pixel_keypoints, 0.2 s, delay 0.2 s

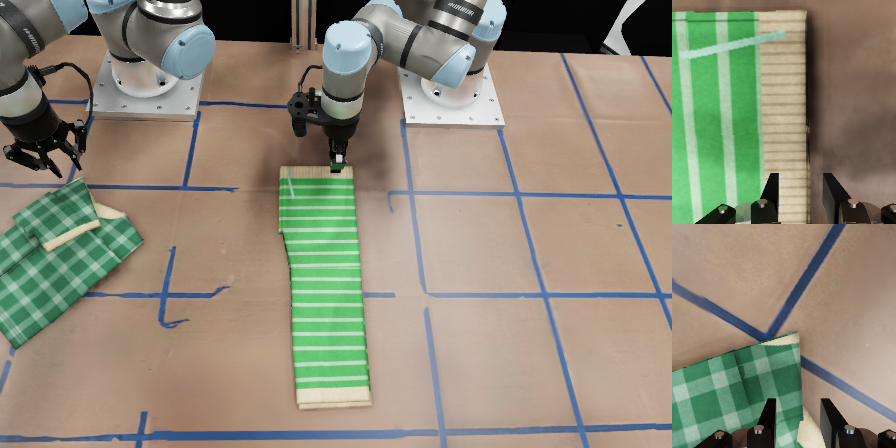R -514 -108 855, -6 50 86, 84 -44 32, 32. L -1 -134 983, -6 50 86, -3 -86 50, 32. Camera 810, 7 -50 -86

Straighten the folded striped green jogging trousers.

R201351500222423501246409499 L503357506499406497500417514
